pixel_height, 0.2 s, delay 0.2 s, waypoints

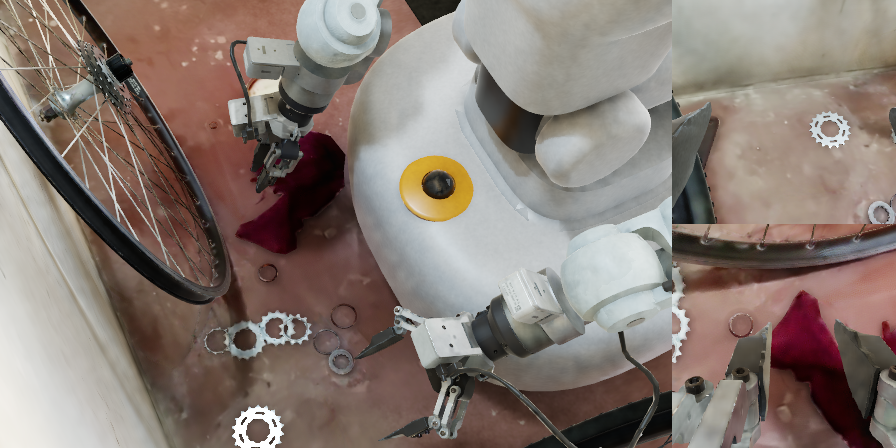R -111 1021 623, -39 91 -15, -19 8 98, 35. L 37 910 268, -79 56 -25, -30 1 96, 92. Camera 1183, 0 88 47, 100 0 0

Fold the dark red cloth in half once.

R265193125501511495499
